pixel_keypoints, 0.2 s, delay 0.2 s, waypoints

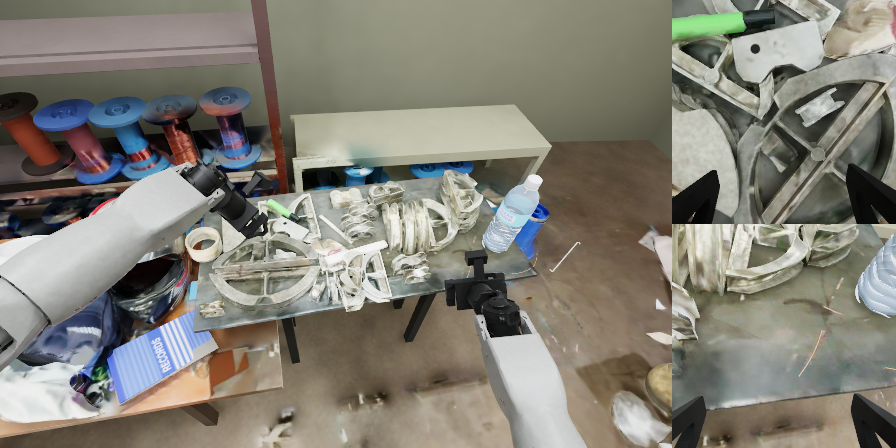R 333 143 843, 7 -21 98, 99 -14 -10, 89. L -206 -1 831, 26 38 89, 72 54 -44, 77. Base. Camera 794, 2 -65 -76

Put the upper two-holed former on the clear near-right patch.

R647614500610588499651580500 L392468500429514503408485498 B516503478
